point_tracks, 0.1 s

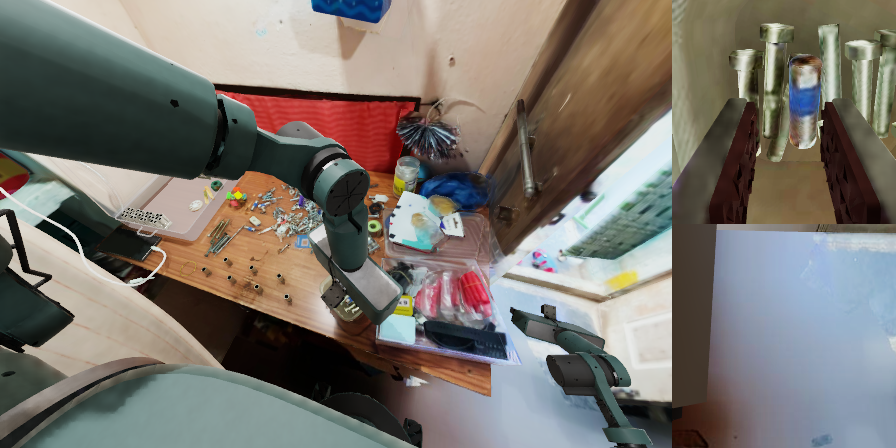R 590 277 689, 28 2 96, 94 20 -28, 86. L 34 132 426, 10 58 81, -63 -59 51, 18. Base. Head 20 55. Camera 467, -10 -59 -80
0: (557.2, 333.1, 0.574)
1: (511.3, 310.4, 0.704)
2: (552.8, 321.5, 0.674)
10: (351.2, 267.0, 0.329)
11: (347.7, 287.4, 0.435)
12: (361.3, 302.5, 0.416)
base: (0.000, 0.000, 0.000)
head: (0.349, 0.960)

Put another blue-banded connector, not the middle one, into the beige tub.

0: (557.3, 333.2, 0.574)
1: (511.4, 310.4, 0.704)
2: (552.9, 321.5, 0.674)
10: (350.3, 265.6, 0.325)
11: (347.0, 286.9, 0.430)
12: (360.2, 301.6, 0.412)
head: (0.348, 0.959)
